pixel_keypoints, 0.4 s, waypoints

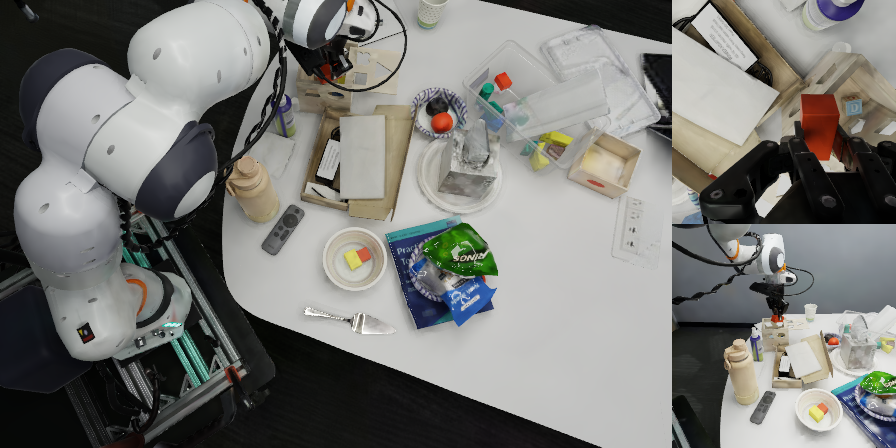R -11 -358 1003, 0 25 97, -54 -81 21, 29. Camera 1076, 0 -28 -96

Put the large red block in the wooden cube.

R499186533501247532497237526
